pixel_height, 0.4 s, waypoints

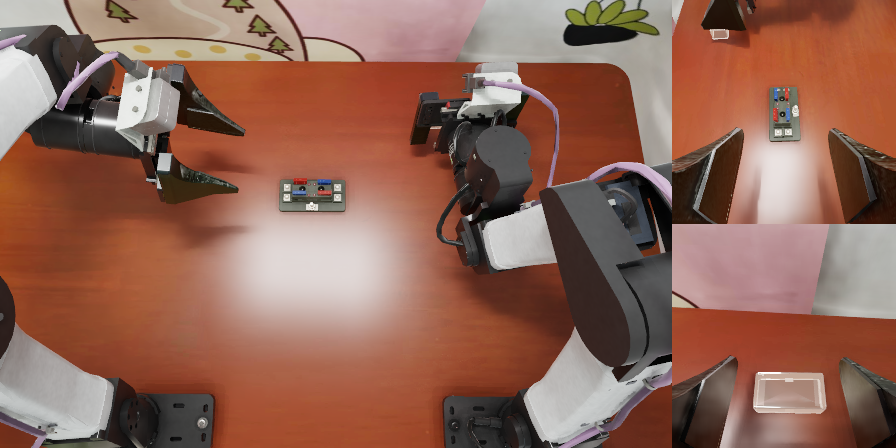R 169 622 343, -6 16 98, 100 1 6, 83. L -125 527 213, 97 25 -4, -4 -1 -100, 70. Camera 675, 0 97 24, 100 0 0

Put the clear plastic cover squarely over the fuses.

R448110022494500499499 L231157147499500500501
